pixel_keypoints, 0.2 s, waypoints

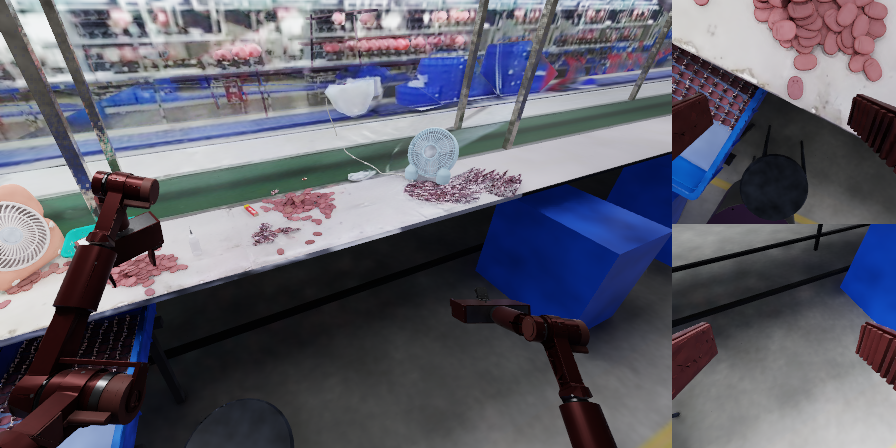R 388 229 928, -1 7 100, 100 0 1, 92. L -525 122 829, -24 67 70, 63 -44 64, 92. Base. Camera 680, 0 -83 -56

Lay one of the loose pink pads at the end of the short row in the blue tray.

R653629500614617500652617500 L289526500 B504500496
